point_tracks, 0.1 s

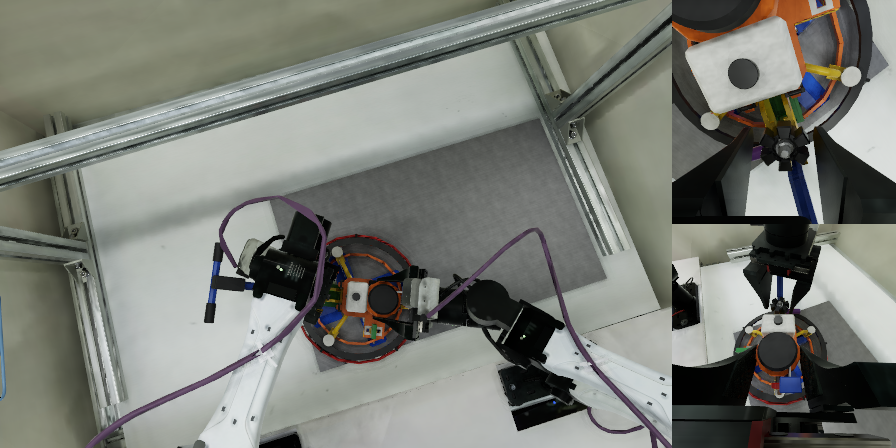R 80 131 795, -96 -6 29, 11 -98 16, 62. L -27 124 818, 0 18 98, -40 90 -16, 51. Camera 956, 0 -19 -98
0: (453.1, 307.0, 0.761)
1: (379.7, 323.3, 0.789)
2: (384.0, 275.8, 0.802)
10: (318.1, 291.3, 0.700)
11: (312.8, 312.2, 0.812)
12: (328.9, 275.3, 0.824)

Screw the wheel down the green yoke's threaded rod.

0: (453.1, 307.0, 0.761)
1: (380.8, 311.4, 0.792)
2: (383.0, 287.4, 0.799)
10: (317.3, 290.8, 0.701)
11: (312.0, 310.8, 0.813)
12: (327.3, 276.6, 0.825)
